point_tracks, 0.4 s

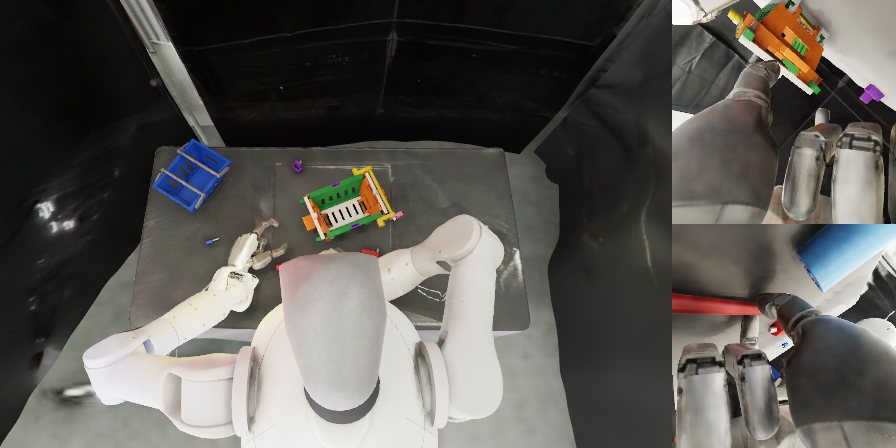R -79 152 1214, -51 37 78, 20 93 -31, 7, tips -43 -85 194, -41 -99 193, -25 -77 96, -5 -80 91, 13 -87 82. L -167 39 1179, 78 -26 57, -45 -86 22, 58, tips -52 63 198, -51 132 199, -25 77 98, -4 79 93, 14 85 83. Camera 1210, 0 -32 -95
0: (329.6, 262.1, 1.121)
1: (309.2, 269.5, 1.219)
2: (310.9, 278.1, 1.210)
3: (-0.043, -0.085, 0.194)
4: (-0.041, -0.099, 0.193)
5: (-0.025, -0.077, 0.096)
6: (-0.005, -0.080, 0.091)
7: (0.013, -0.087, 0.082)
10: (242.7, 249.0, 1.110)
11: (274.2, 225.8, 1.188)
12: (285.2, 248.7, 1.170)
13: (-0.052, 0.063, 0.198)
14: (-0.051, 0.132, 0.199)
15: (-0.025, 0.077, 0.098)
16: (-0.004, 0.079, 0.093)
17: (0.014, 0.085, 0.083)

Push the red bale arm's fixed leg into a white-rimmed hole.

0: (329.5, 260.5, 1.103)
1: (309.0, 269.3, 1.199)
2: (310.2, 275.7, 1.193)
10: (242.7, 249.0, 1.110)
11: (274.0, 225.4, 1.188)
12: (285.4, 249.1, 1.170)
14: (-0.051, 0.131, 0.199)
